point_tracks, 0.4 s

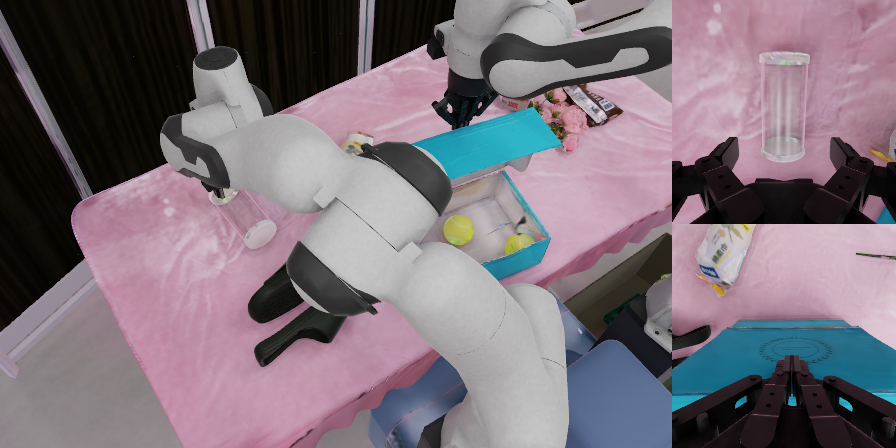R 230 -182 1225, 2 57 82, 92 -32 20, 2. L -192 -82 1320, -1 55 83, 79 -51 34, 85. Camera 1213, 0 -55 -84
0: (470.1, 77.2, 1.126)
1: (455.2, 127.5, 1.223)
2: (465.5, 124.1, 1.227)
10: (232.3, 143.3, 1.221)
11: (261.5, 170.1, 1.338)
12: (217.6, 195.7, 1.302)

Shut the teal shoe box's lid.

0: (489.3, 120.0, 1.107)
1: (472.1, 166.6, 1.205)
2: (481.9, 163.4, 1.209)
10: (231.8, 143.6, 1.219)
11: (261.8, 170.1, 1.337)
12: (217.7, 195.9, 1.302)
